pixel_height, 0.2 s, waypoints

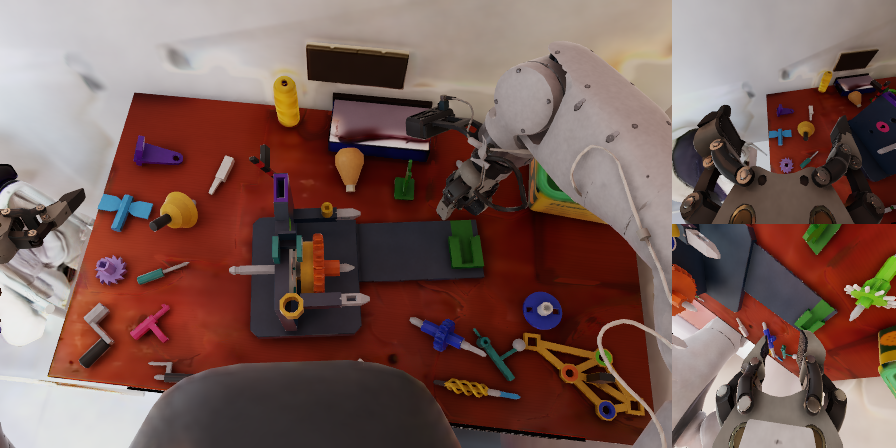R 178 704 306, -25 95 -17, 79 30 53, 42. L -372 558 284, 24 27 93, 97 3 -26, 121. Camera 852, 0 93 37, 100 0 0

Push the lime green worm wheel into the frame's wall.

R461204129505515494501
